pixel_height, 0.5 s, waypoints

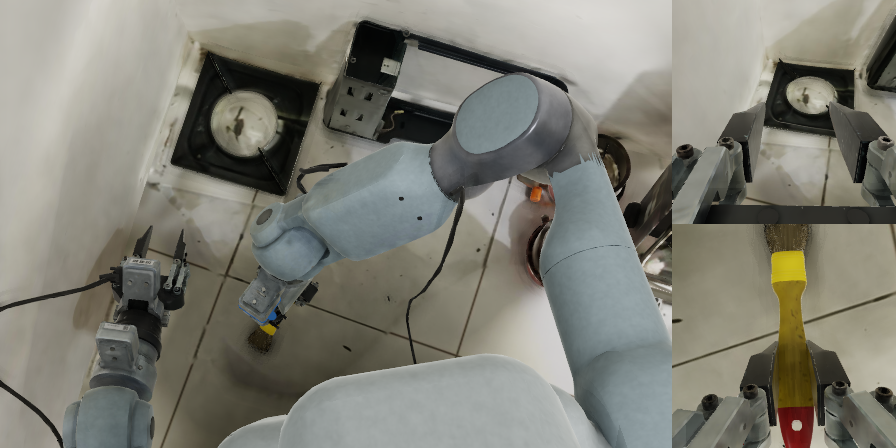R -78 1365 148, -7 99 -11, -82 1 57, 18. L -233 1166 210, 9 50 86, 99 0 -10, 42. Camera 1459, 0 98 19, 100 0 0

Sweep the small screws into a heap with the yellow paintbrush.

R290256092499471500482 L166234292500500500499
